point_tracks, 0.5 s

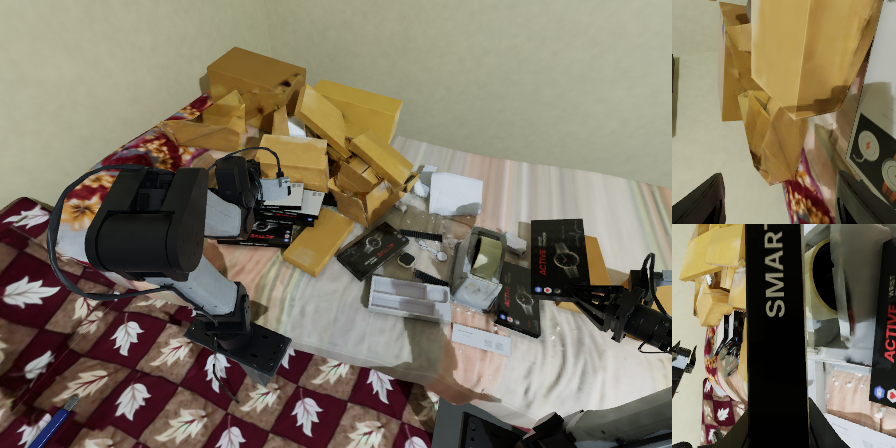R 467 134 609, -54 -33 77, 45 67 60, 20. L -211 -129 791, -5 -54 84, 1 84 54, 57. Camera 755, 1 -64 -77
0: (656.7, 329.1, 0.516)
1: (574.9, 287.0, 0.597)
2: (574.7, 297.8, 0.620)
10: (243.4, 194.9, 0.690)
11: (255.2, 186.7, 0.811)
12: (250.6, 158.6, 0.770)

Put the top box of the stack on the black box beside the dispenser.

0: (635.6, 347.8, 0.554)
1: (562.0, 307.0, 0.638)
2: (560.9, 312.5, 0.649)
10: (226.7, 217.2, 0.711)
11: (238.1, 210.5, 0.834)
12: (232.9, 183.5, 0.799)
